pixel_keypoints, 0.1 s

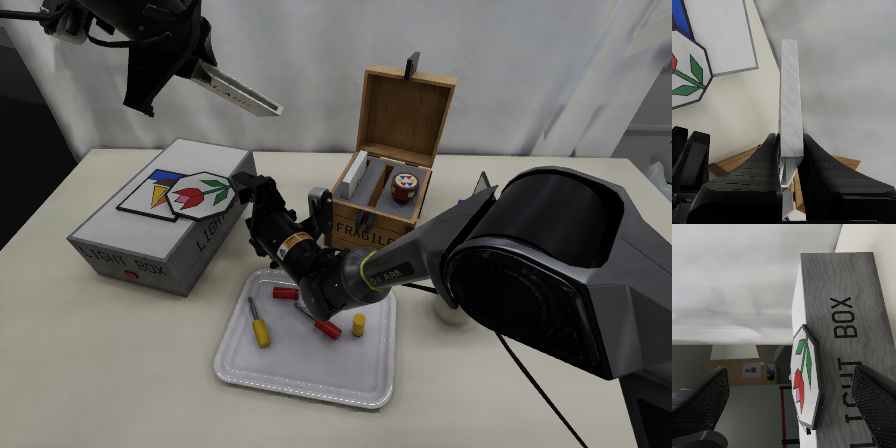R -141 -36 529, -62 -54 57, 2 72 69, 85. L -161 -189 389, 7 -1 100, 39 -92 -4, 12. Camera 492, 1 -68 -73

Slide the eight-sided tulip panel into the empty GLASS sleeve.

R446531548403431545417505544 L297162500369253501363276499
